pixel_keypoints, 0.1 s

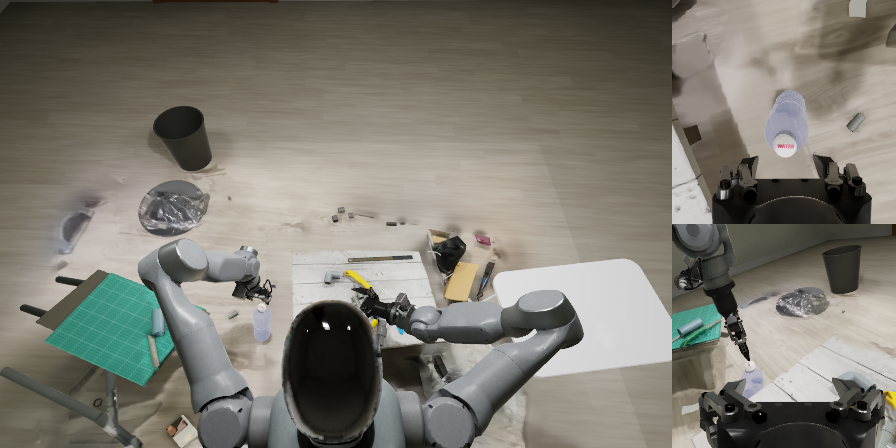R 30 252 1327, -80 -13 58, 55 -56 62, 96. L -283 289 1465, 3 54 84, -96 -22 17, 62. Camera 1413, -1 -55 -84

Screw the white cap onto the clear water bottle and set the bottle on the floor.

R539625500498631498519594502 L416591480411607482435616480
